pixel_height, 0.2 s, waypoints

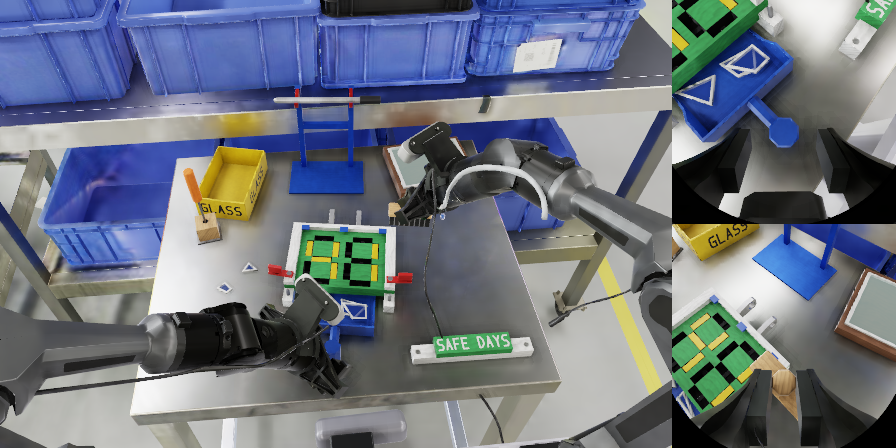R 108 597 584, -41 76 51, 76 -2 65, 18. L -22 703 381, 44 82 38, 65 1 -76, 56. Camera 736, -1 75 67, 100 2 0

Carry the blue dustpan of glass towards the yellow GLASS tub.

R412199139500500500482 L331348035503501498501
